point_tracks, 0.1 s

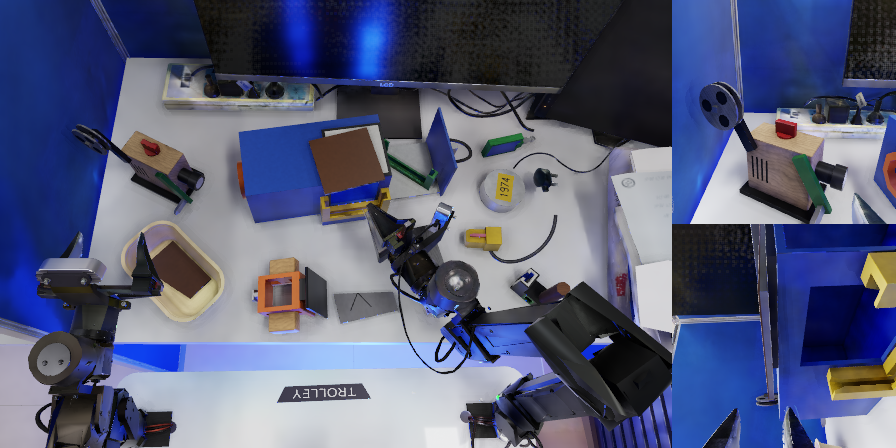R 58 -16 786, -58 -75 33, -1 41 91, 23. L -331 25 716, -1 -93 37, 100 0 2, 88. Camera 856, 3 -37 -93
0: (419.4, 271.9, 0.746)
1: (373.1, 207.8, 0.766)
2: (371.1, 219.5, 0.806)
10: (95.3, 323.4, 0.672)
11: (147.1, 241.3, 0.718)
12: (72.8, 241.1, 0.715)

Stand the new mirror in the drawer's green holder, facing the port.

0: (418.2, 273.6, 0.755)
1: (372.1, 209.8, 0.768)
2: (369.6, 220.3, 0.809)
10: (95.3, 323.4, 0.671)
11: (147.1, 241.2, 0.717)
12: (72.7, 241.0, 0.715)
